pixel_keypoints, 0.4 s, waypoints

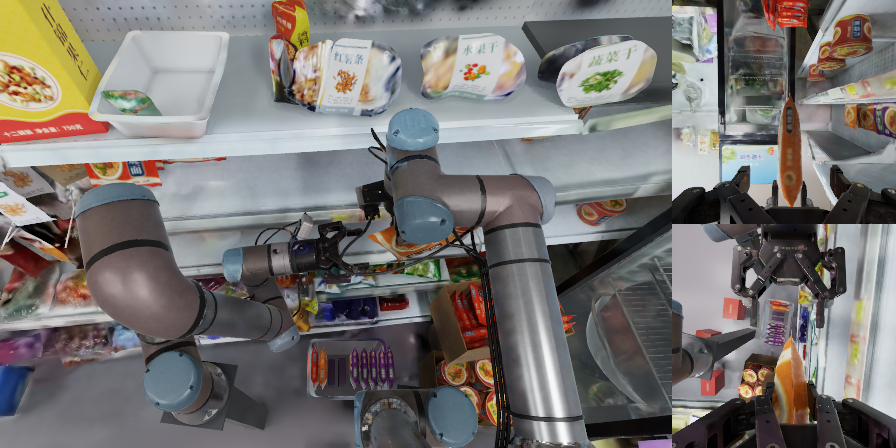R 138 16 800, 8 51 86, -15 -85 51, 38. L 68 55 841, 99 -13 5, -13 -85 52, 85. Camera 2042, 3 -52 -85

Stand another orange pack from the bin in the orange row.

R614481586631510576628500551 L412532397465488424473554415
